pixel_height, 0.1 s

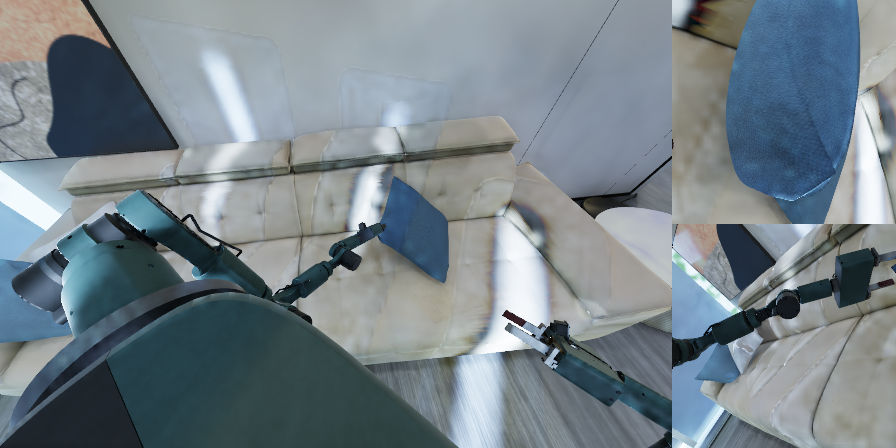R 347 535 173, -74 4 67, 52 68 52, 85. L 119 755 631, 58 47 67, 69 -72 -9, 85. Base. Head 40 49. Camera 1015, -5 74 67, 100 7 0

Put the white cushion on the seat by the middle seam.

R512323479500500500501 L372232275500500500501 B500500500 E500500
